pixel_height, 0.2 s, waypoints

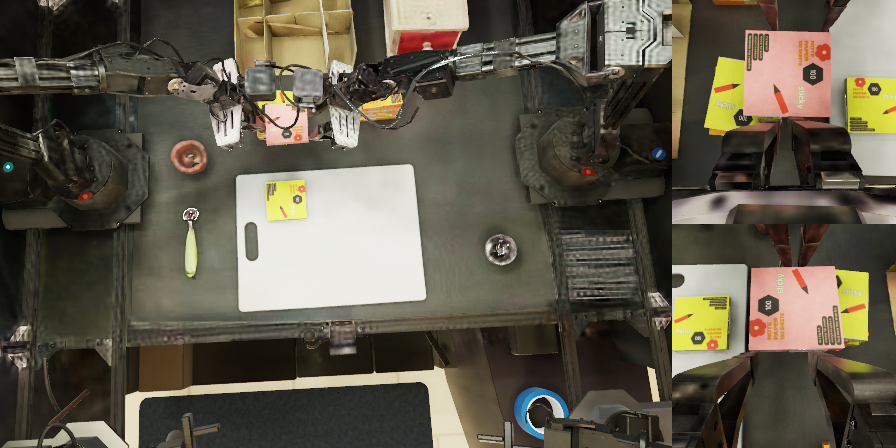R -42 897 370, -60 80 -4, -5 2 100, 40. L -140 901 376, 51 86 2, 9 -3 -100, 4. Camera 1002, 0 98 20, 100 0 0

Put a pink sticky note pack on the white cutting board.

R326159113502498502499 L280155112502503493499
